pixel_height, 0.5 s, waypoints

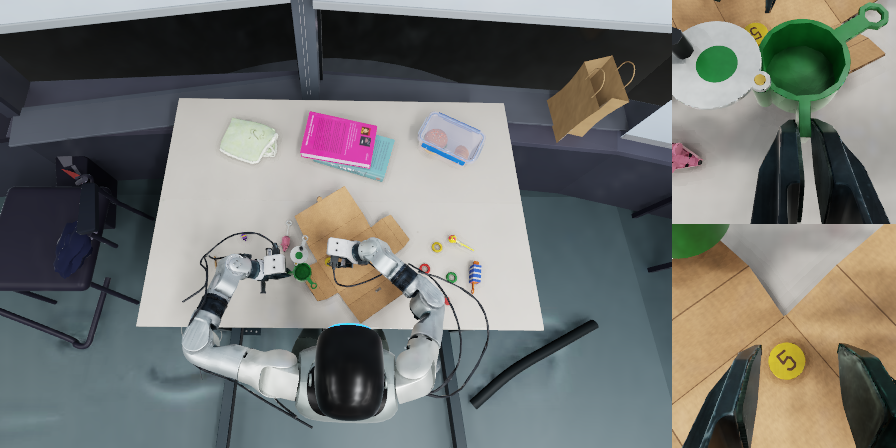R -3 1025 258, -70 71 7, 11 2 99, 39. L -126 994 201, 71 70 5, 8 -2 -100, 6. Camera 1079, 1 94 33, 100 -1 0

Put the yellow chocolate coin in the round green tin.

R330261013498499485501 L287273085500500500494
